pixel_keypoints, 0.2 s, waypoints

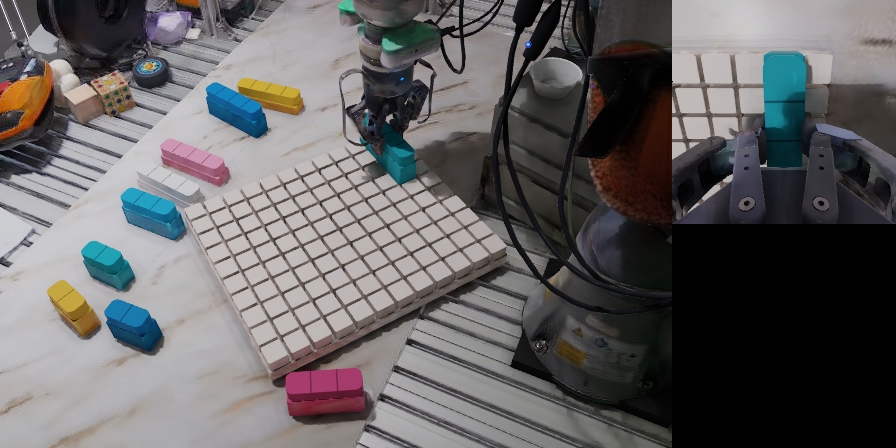R 82 -133 1029, 5 66 75, 87 -39 29, 31. Camera 758, -5 -66 -75

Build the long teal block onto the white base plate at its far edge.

R552288502546383506557376497
